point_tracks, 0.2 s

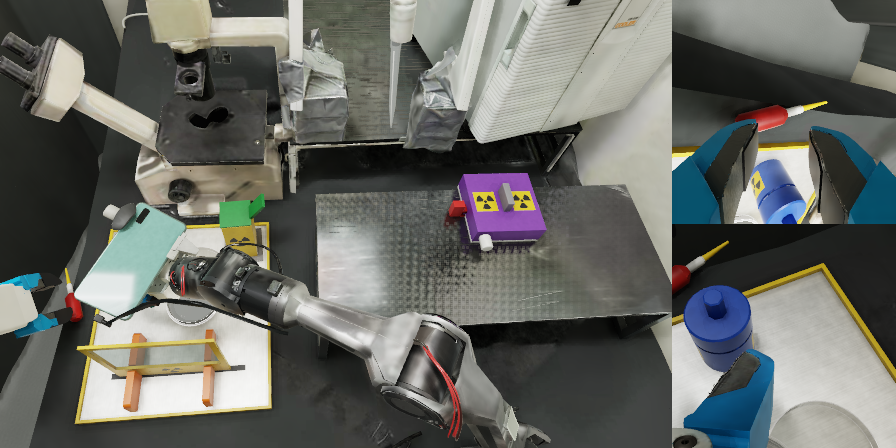R -346 102 807, -69 9 72, 42 -77 49, 53. L -492 130 818, -8 6 100, -35 -94 2, 39. Camera 856, 6 -51 -86
0: (166.1, 282.9, 0.721)
1: (123.2, 300.4, 0.789)
2: (149.4, 265.7, 0.825)
10: (14.7, 306.3, 0.698)
11: (50.5, 282.1, 0.819)
12: (61.7, 314.0, 0.817)

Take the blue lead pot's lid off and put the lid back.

0: (159.7, 275.3, 0.702)
1: (112.7, 291.4, 0.767)
2: (140.7, 255.7, 0.803)
10: (16.3, 309.0, 0.696)
11: (45.2, 290.3, 0.815)
12: (73.4, 310.0, 0.816)
